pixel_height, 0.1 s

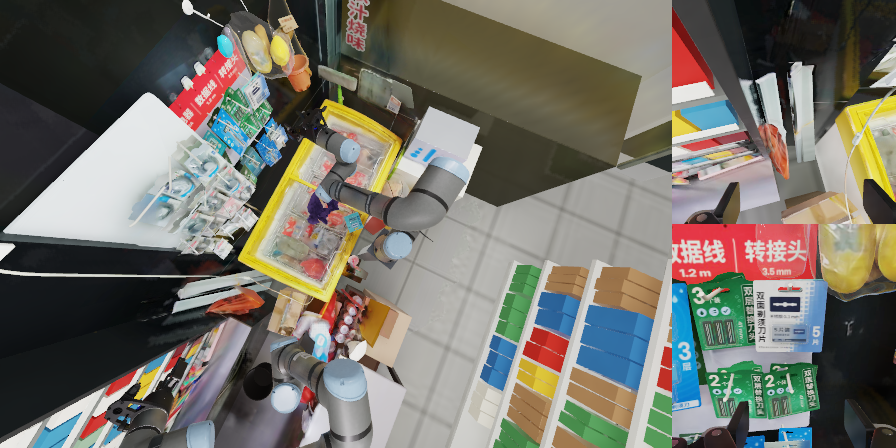R -181 809 572, -77 23 60, 61 0 79, 70. L -531 785 -346, -35 89 31, 63 -3 78, 87. Camera 1378, 0 99 17, 100 0 0

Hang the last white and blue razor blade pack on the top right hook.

done
